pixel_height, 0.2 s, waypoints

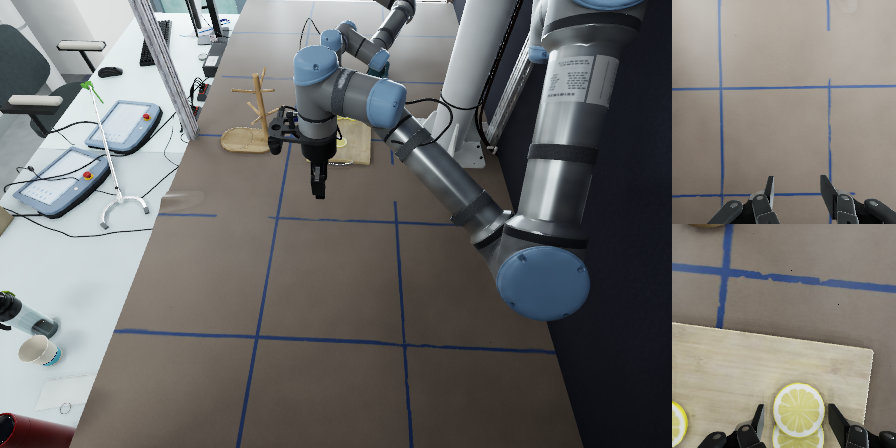R -17 964 1235, 0 100 0, -6 0 100, 72. L -36 655 572, 0 100 0, 5 0 100, 56. Camera 999, 0 82 58, 100 0 0

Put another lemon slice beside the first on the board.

R332114030500500500500 L321186344500500500501
